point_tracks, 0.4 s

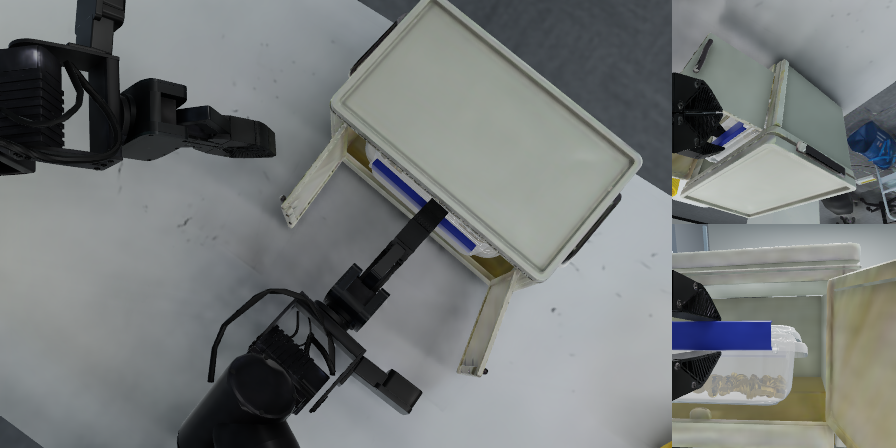R 113 -9 853, 66 -70 27, -10 28 95, 28. L -78 -87 773, 74 8 67, 67 -18 -72, 0. Camera 954, 0 -18 -98
0: (365.1, 289.5, 0.820)
1: (435.2, 210.8, 0.830)
2: (426.0, 222.3, 0.876)
10: (163.8, 124.1, 0.693)
11: (269.3, 140.8, 0.766)
12: (258.2, 145.7, 0.780)

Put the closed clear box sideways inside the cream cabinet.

0: (379.3, 272.6, 0.831)
1: (444.7, 198.4, 0.855)
2: (440.7, 203.6, 0.874)
10: (163.6, 124.0, 0.693)
11: (269.2, 140.7, 0.766)
12: (258.1, 145.6, 0.780)
